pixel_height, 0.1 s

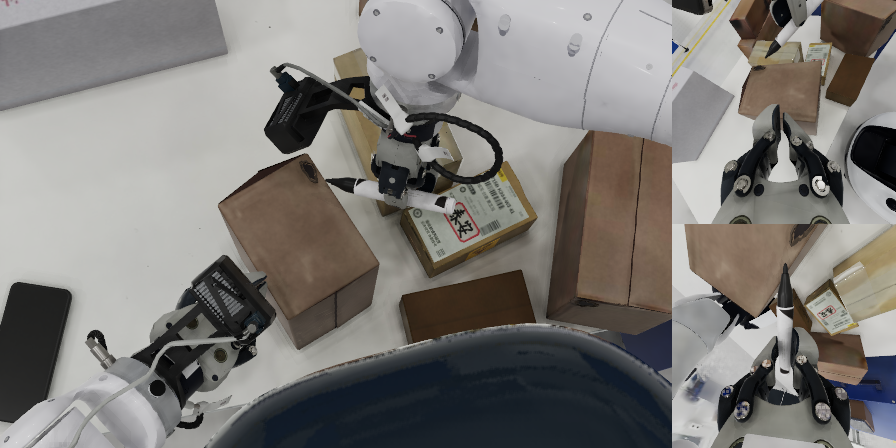R 63 790 262, -1 95 -30, 35 29 89, 16. L -75 797 171, 55 46 69, 65 28 -70, 0. Camera 1045, 0 96 28, 100 0 0

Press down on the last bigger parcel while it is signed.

R400201263506484488484 L279291249506499506500
